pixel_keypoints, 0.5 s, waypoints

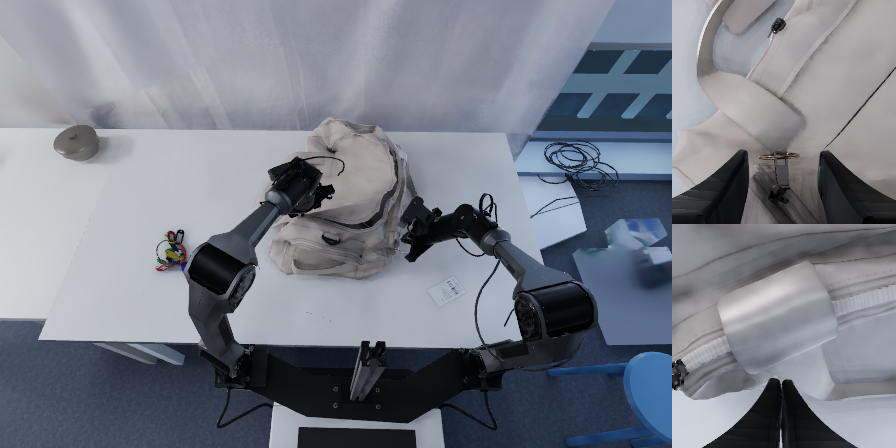R 185 38 946, -44 21 87, 53 -72 45, 0. L -89 -40 938, -10 26 96, 91 -36 19, 39. Camera 945, -1 -51 -86

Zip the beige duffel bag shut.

R601508500568526500572518500 L466462531478479526455494525
